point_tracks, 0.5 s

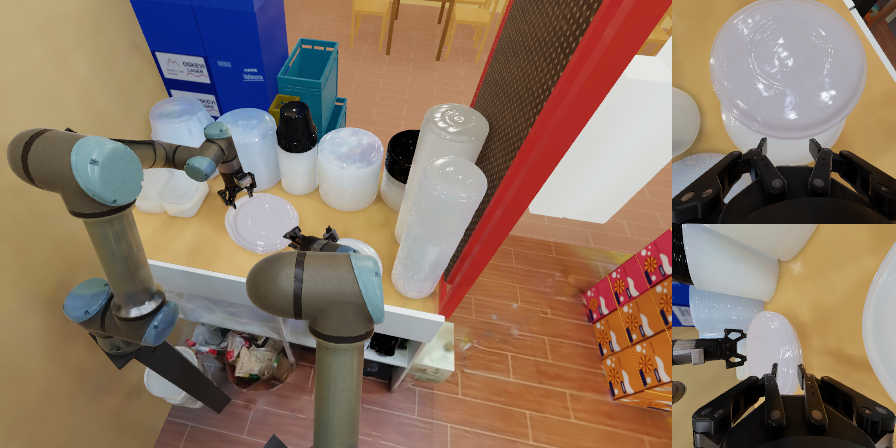R -156 55 1148, -63 -15 76, 36 81 46, 35. L -345 -79 1266, 6 67 74, -68 57 -46, 70. Camera 1011, 2 -61 -79
0: (310.2, 247.8, 1.057)
1: (286.3, 234.0, 1.136)
2: (293.2, 246.8, 1.161)
10: (234.1, 178.1, 1.176)
11: (233.2, 209.5, 1.245)
12: (252.8, 196.4, 1.286)

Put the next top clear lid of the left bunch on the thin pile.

0: (308.8, 246.6, 1.060)
1: (285.0, 233.0, 1.139)
2: (291.9, 245.7, 1.164)
10: (237.9, 180.2, 1.164)
11: (235.0, 210.2, 1.238)
12: (254.6, 197.0, 1.279)
